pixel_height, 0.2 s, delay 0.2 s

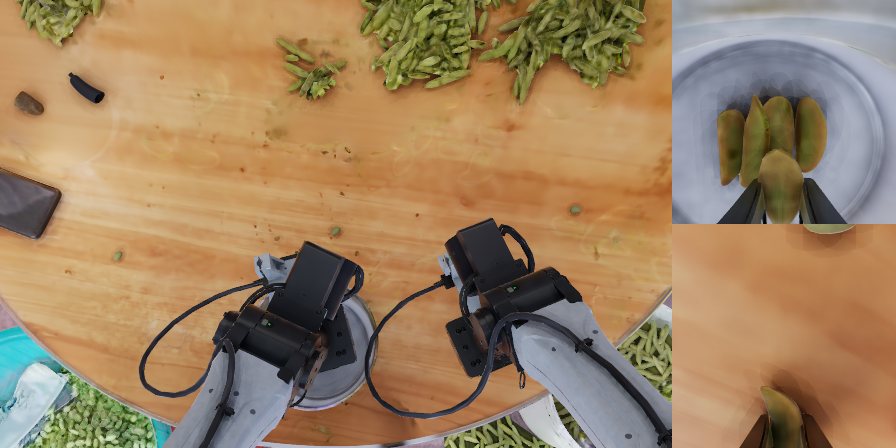R 137 823 72, 2 100 -3, 93 -1 38, 13. L -72 790 72, 7 99 12, 97 -9 24, 18. Camera 836, -6 96 27, 100 6 0

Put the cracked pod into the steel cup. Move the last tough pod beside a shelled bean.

R483341015502498502495 L320337040504502501497
